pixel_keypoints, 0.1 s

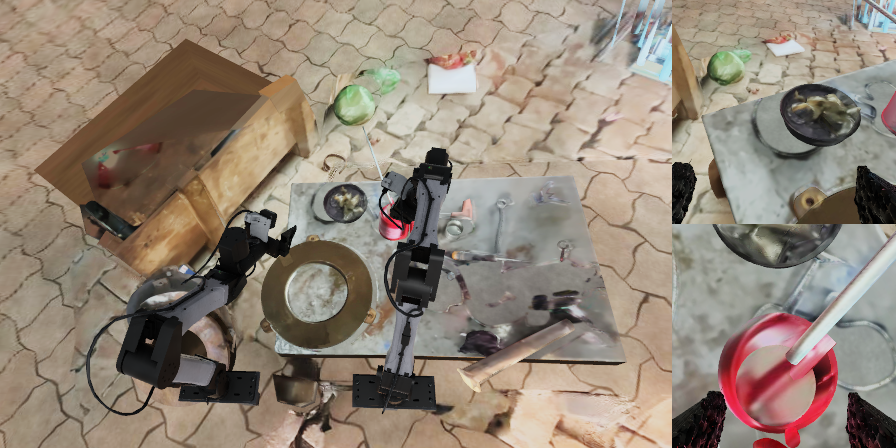R 179 -46 1177, -31 21 93, 53 -77 35, 63. L -151 -2 1141, 51 -58 63, 86 40 -33, 85. Camera 1158, -9 -47 -88

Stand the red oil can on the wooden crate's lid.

R604457434567491436585449442 L442537526487514505463485509
